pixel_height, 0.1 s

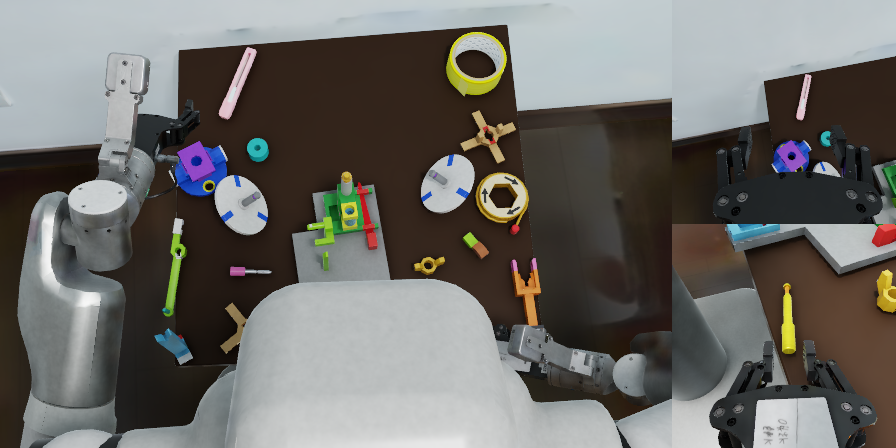R 192 1268 177, -88 41 23, 25 0 97, 26. L -228 987 447, 6 59 81, 100 2 -9, 70. Camera 1291, 0 96 28, 100 0 0

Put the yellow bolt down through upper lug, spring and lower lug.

R458348020500500500499
